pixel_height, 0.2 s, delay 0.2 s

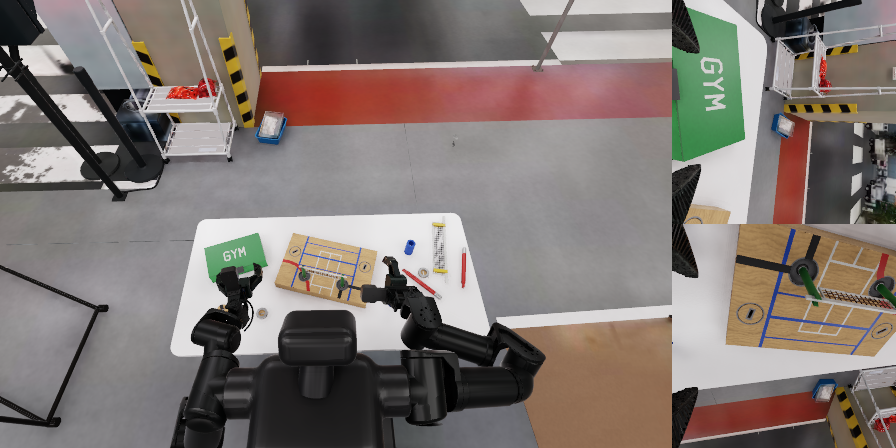R 153 1137 532, -20 70 69, 9 -69 72, 95. L -357 1153 577, -20 42 89, 97 -1 22, 95. Camera 1327, 0 84 55, 100 1 0

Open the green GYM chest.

R379272188490474479500 L237263176492492498500
